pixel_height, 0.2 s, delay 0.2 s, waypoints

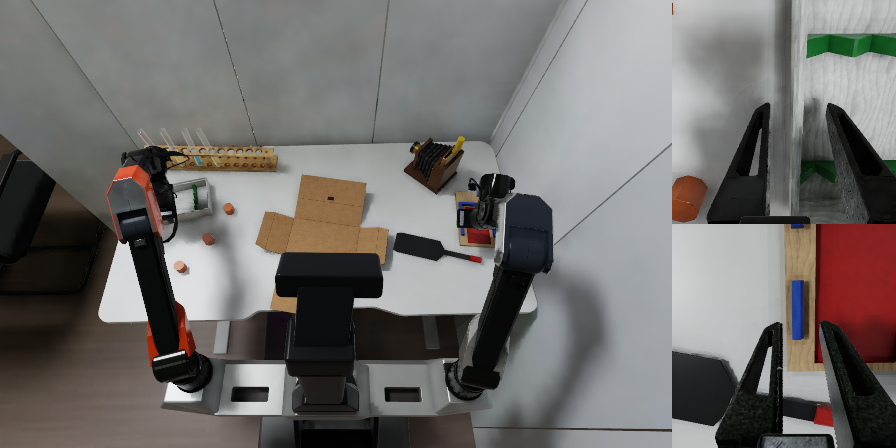R 364 916 503, 3 90 42, 100 0 -7, 19. L -499 949 547, -17 98 -4, -25 -1 97, 31. Camera 986, -1 88 48, 100 1 0

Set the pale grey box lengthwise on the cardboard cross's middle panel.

R469221071500501501501 L172217030499500500501
